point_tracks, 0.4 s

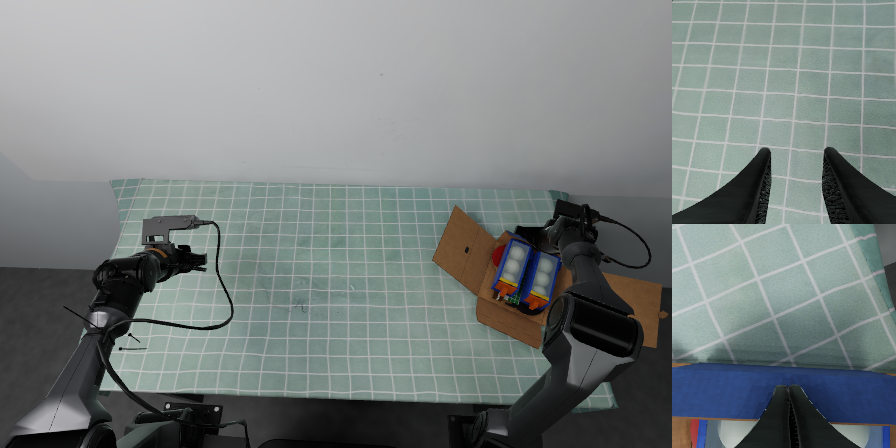R 493 44 922, 19 12 97, 92 33 -22, 0. L -332 63 800, -10 -10 99, 99 -4 10, 29. Camera 911, 0 -50 -87
0: (556.7, 238.1, 0.805)
1: (534.0, 240.9, 0.924)
2: (542.5, 243.6, 0.920)
10: (158.2, 266.0, 0.681)
11: (190.8, 253.2, 0.802)
12: (167.0, 254.4, 0.798)

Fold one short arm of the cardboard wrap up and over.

0: (554.6, 242.0, 0.811)
1: (531.5, 246.0, 0.930)
2: (539.9, 248.8, 0.926)
10: (158.3, 265.9, 0.682)
11: (191.1, 253.1, 0.803)
12: (166.7, 254.3, 0.798)
